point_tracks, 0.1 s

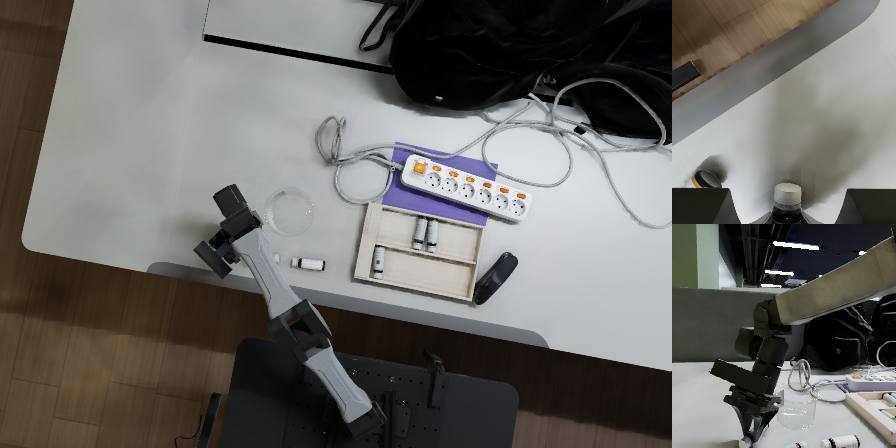R -231 23 1492, -38 26 89, -69 -72 -9, 20. Camera 1508, -1 -7 -100
0: (254.0, 220.3, 1.385)
1: (246.9, 239.4, 1.494)
2: (235.1, 227.5, 1.490)

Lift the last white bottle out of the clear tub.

0: (252.5, 219.4, 1.385)
1: (243.3, 236.8, 1.493)
2: (234.8, 228.3, 1.490)
